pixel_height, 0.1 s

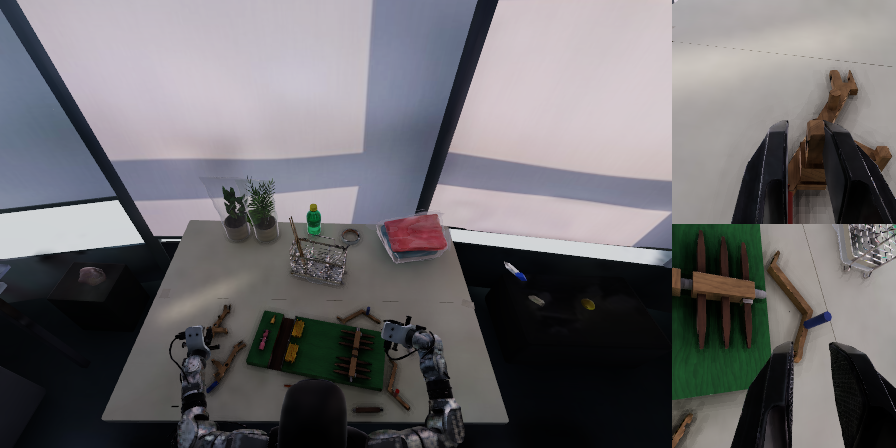R 181 938 452, -56 58 59, 27 -55 79, 20. L -397 1020 474, -13 34 93, 99 -4 15, 18. Camera 1073, 2 73 69, 100 -3 0

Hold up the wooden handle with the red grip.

R376322137516486488501 L209329049499502500482
